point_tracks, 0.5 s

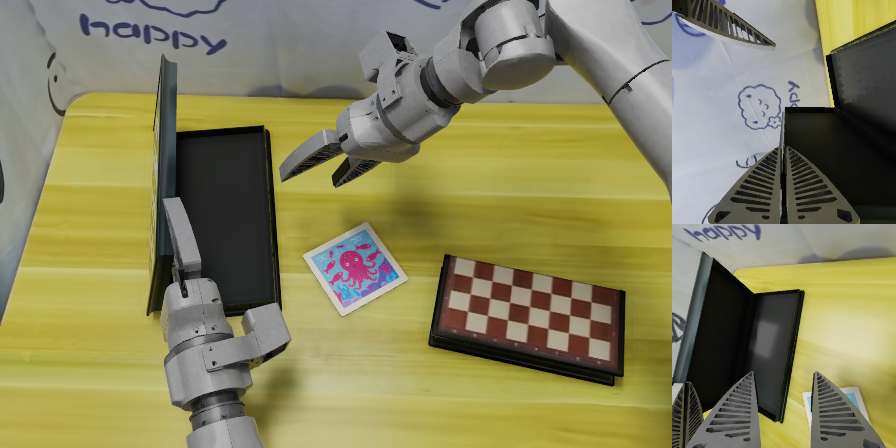R -29 -66 885, -58 34 74, 80 5 60, 75. L -197 -17 810, -30 -85 43, -29 51 81, 4. Camera 861, 0 -51 -86
0: (369.9, 134.3, 0.796)
1: (283.7, 170.8, 0.857)
2: (342.5, 177.6, 0.913)
10: (193.2, 299.8, 0.759)
11: (171.9, 215.5, 0.820)
12: (173.7, 205.0, 0.801)

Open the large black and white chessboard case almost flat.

0: (374.8, 133.2, 0.792)
1: (286.9, 176.2, 0.850)
2: (353.3, 180.3, 0.912)
10: (182.9, 300.1, 0.755)
11: (163.1, 215.3, 0.817)
12: (163.1, 206.6, 0.800)
